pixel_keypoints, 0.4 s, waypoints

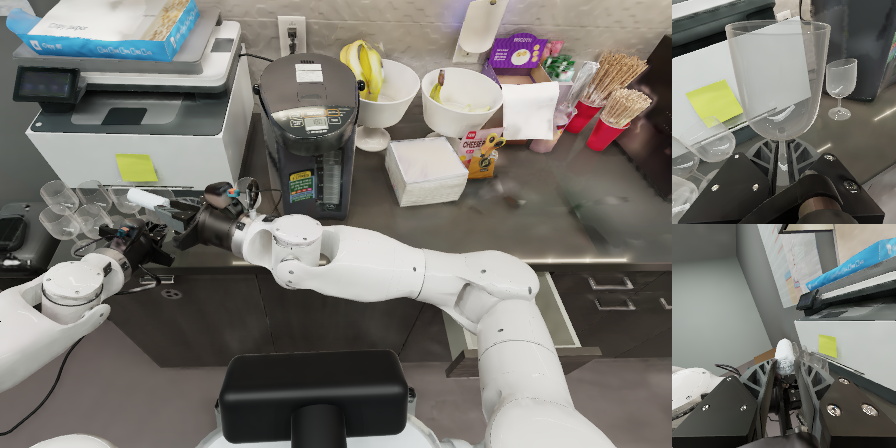R -302 -32 655, -92 -29 26, 38 -48 79, 15. L -372 2 805, 17 -47 87, 90 43 6, 7. Camera 756, 4 -61 -79

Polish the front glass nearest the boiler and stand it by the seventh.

R386503500324477509332470491 L359541610385498593376497595
